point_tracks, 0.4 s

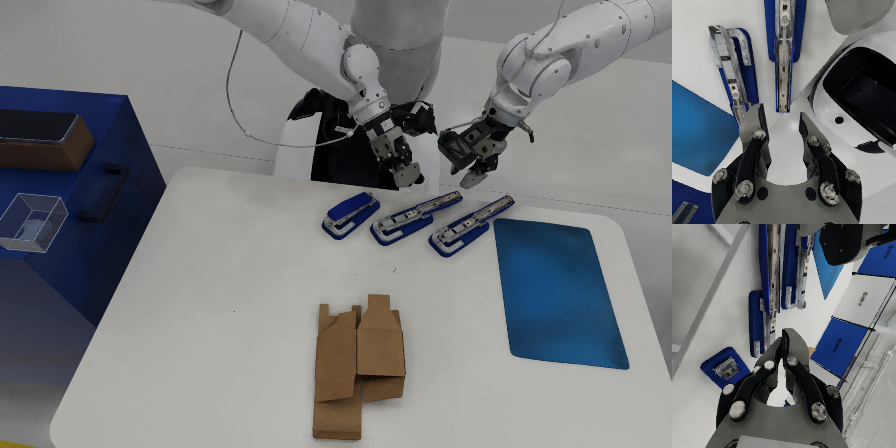R 146 -85 863, 48 86 17, 42 -6 -90, 0. L 260 -97 882, -31 69 66, -50 -71 50, 37. Camera 729, 3 -59 -81
0: (380.9, 128.8, 0.843)
1: (405.2, 182.9, 0.872)
2: (410.9, 181.4, 0.854)
10: (493.4, 129.1, 0.803)
11: (452.4, 168.4, 0.896)
12: (470.3, 186.3, 0.868)

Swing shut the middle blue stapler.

0: (382.7, 132.8, 0.851)
1: (406.4, 186.4, 0.880)
2: (412.0, 185.0, 0.862)
10: (501.4, 131.0, 0.817)
11: (459.8, 169.2, 0.910)
12: (477.3, 187.2, 0.881)
